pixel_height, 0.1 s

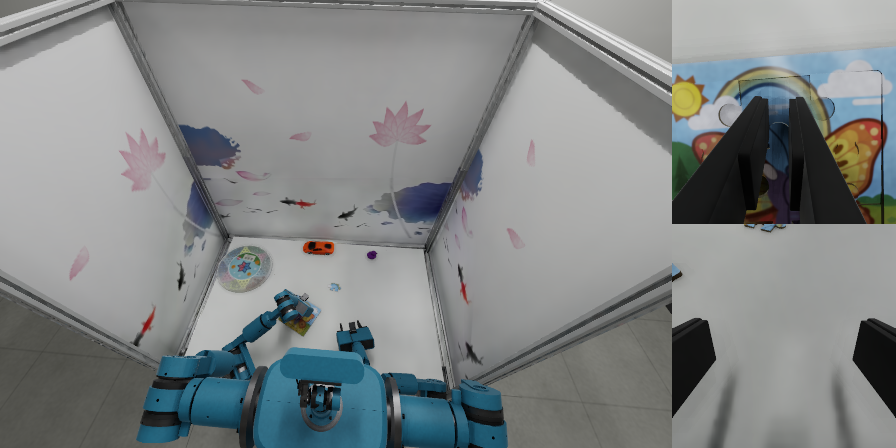R 80 1235 452, -13 63 77, 99 -1 17, 72. L -135 1266 553, 21 94 28, 80 0 -61, 10. Camera 1294, 1 76 65, 100 -1 0

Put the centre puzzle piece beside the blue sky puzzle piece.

R350325059 L304307029500500500492
